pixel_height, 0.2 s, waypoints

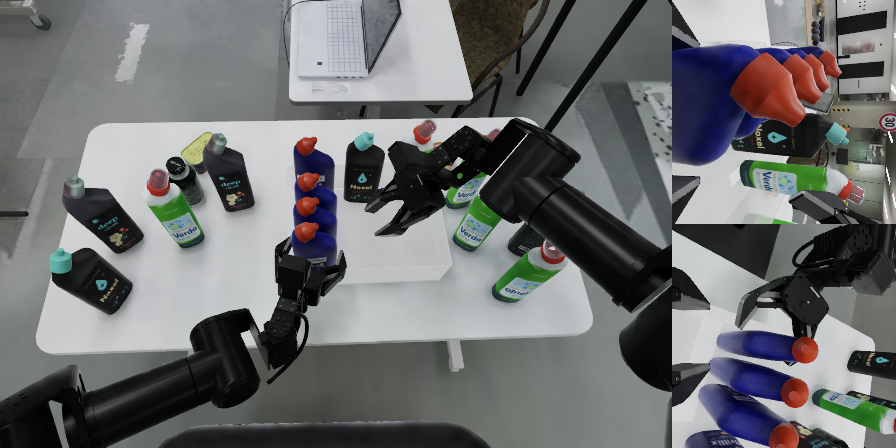R 94 656 362, -65 73 -21, -31 0 95, 47. L -20 735 346, 27 28 92, 96 0 -28, 97. Camera 851, 2 88 47, 100 -2 0

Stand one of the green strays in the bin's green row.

R382220196500509501501 L313255125501500500499
